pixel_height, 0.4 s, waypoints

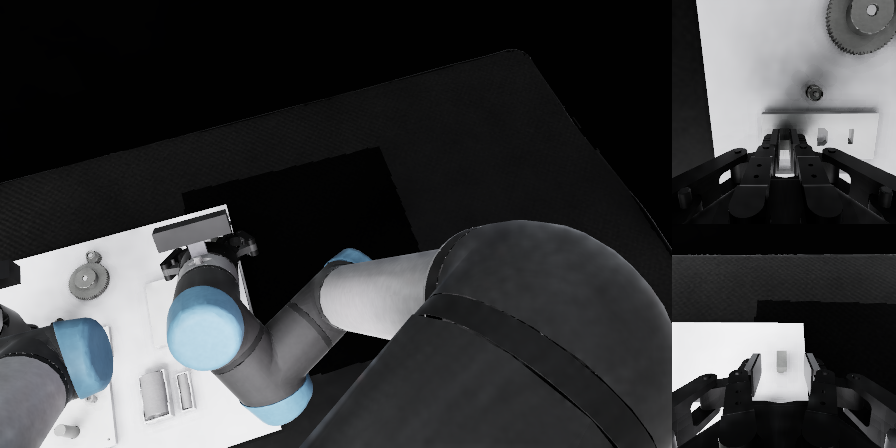R -194 702 317, -21 71 67, 95 -1 30, 38. L -434 736 150, 0 100 0, 96 0 30, 9. Camera 775, 0 90 44, 100 0 0

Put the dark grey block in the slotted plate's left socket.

R212241068500499500487 L041355038500500500514
